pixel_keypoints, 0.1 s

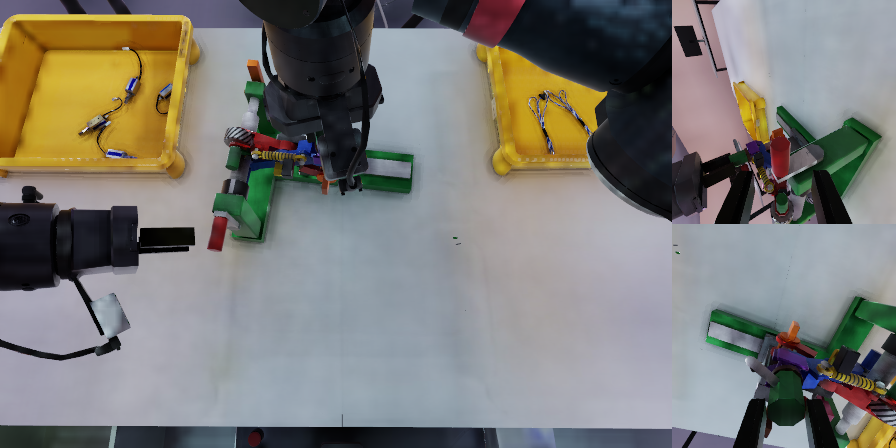R -13 -117 455, 0 29 96, -97 24 -7, 26. L -184 20 450, 86 -2 50, -49 19 85, 39. Camera 602, 0 -29 -96

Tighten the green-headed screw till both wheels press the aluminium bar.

R485256500497357498482362502 L231531500348530504355518495
